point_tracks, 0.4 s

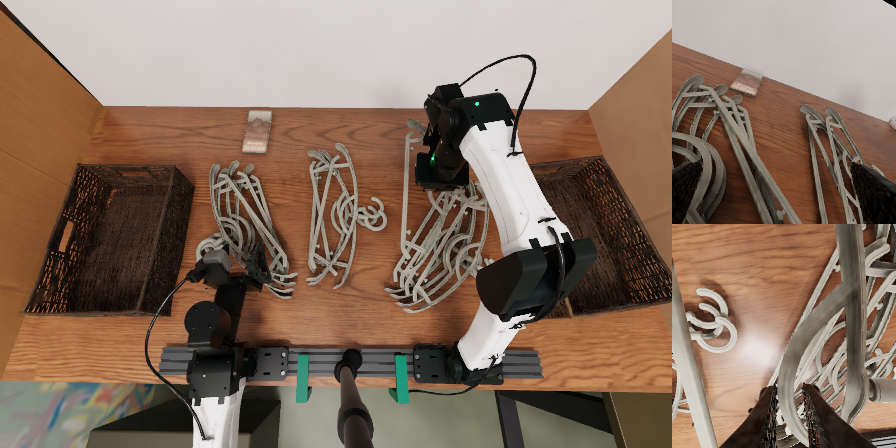R 215 -80 673, 4 33 94, 99 9 -8, 13. L -202 52 645, 8 -87 48, 93 -11 -35, 89. Camera 791, -1 -36 -93
0: (447.5, 160.2, 0.560)
1: (423.6, 187.8, 0.674)
2: (438.6, 189.1, 0.672)
10: (228.8, 303.2, 0.588)
11: (263.9, 245.7, 0.626)
12: (222.8, 249.8, 0.664)

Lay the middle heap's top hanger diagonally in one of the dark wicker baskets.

0: (481.7, 161.3, 0.541)
1: (459.3, 189.7, 0.655)
2: (468.9, 190.2, 0.652)
10: (228.8, 303.2, 0.588)
11: (263.8, 245.6, 0.626)
12: (222.8, 249.7, 0.664)
